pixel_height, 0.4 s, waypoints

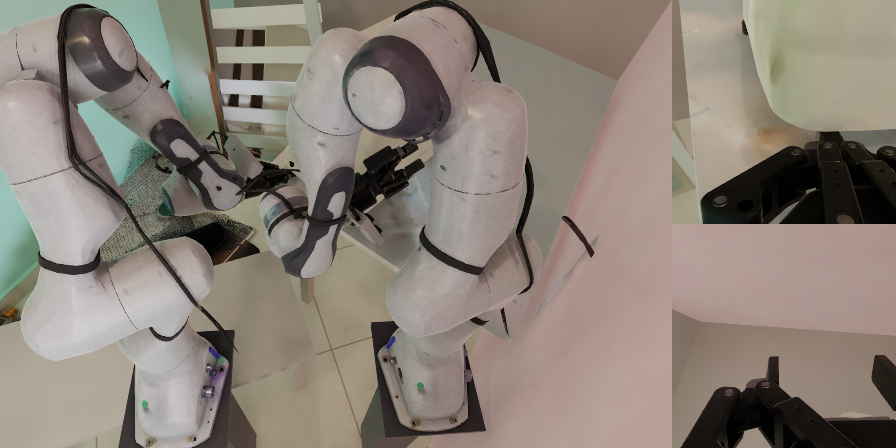R 186 615 613, 82 -44 36, 38 89 24, 70. L -83 880 796, 76 32 57, 61 -3 -79, 0. Camera 916, 3 81 58, 100 -4 0

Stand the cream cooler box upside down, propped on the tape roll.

R417155299500500500500 L294175022501502504499
